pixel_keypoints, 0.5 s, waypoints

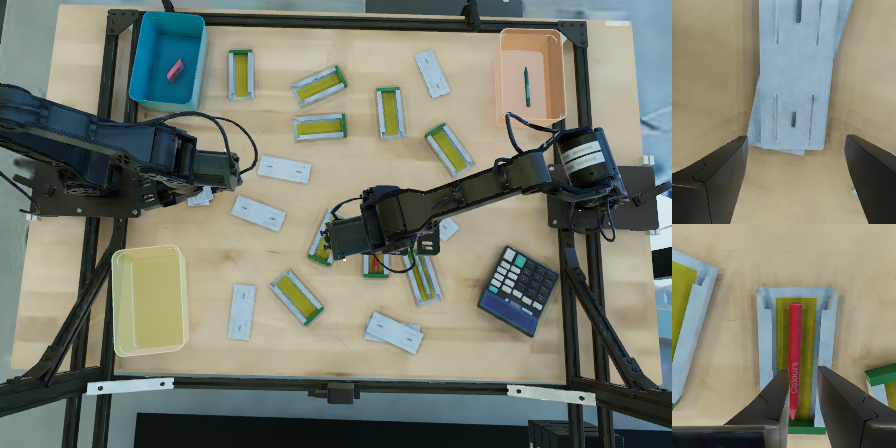R 83 38 966, -2 18 98, 100 3 2, 14. L -263 -62 990, 0 18 98, 96 -27 5, 52. Camera 1004, 1 -18 -98

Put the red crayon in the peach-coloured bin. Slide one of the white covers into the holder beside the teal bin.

R548519501533534501548534500 L346431502383448502346463501
